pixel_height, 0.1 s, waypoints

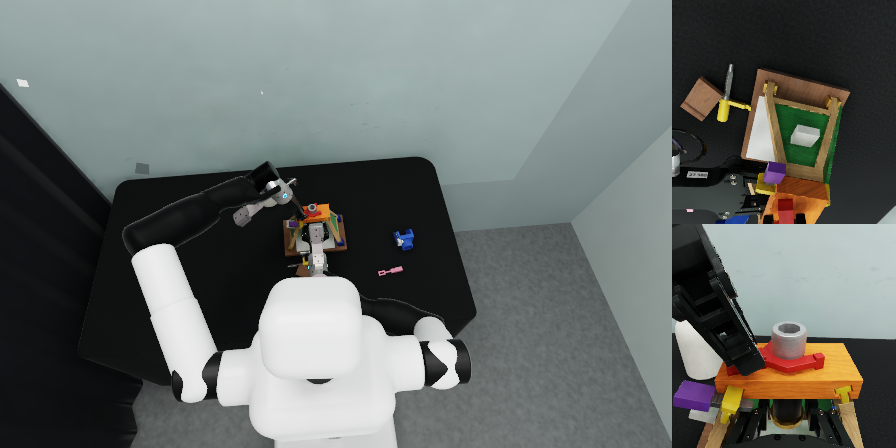R -76 1117 654, -10 16 98, 99 -1 11, 35. L -110 1055 651, 32 94 14, -42 1 91, 22. Camera 1238, 0 87 50, 100 0 0

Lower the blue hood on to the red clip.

R316237125497500500497 L293209218501500500499
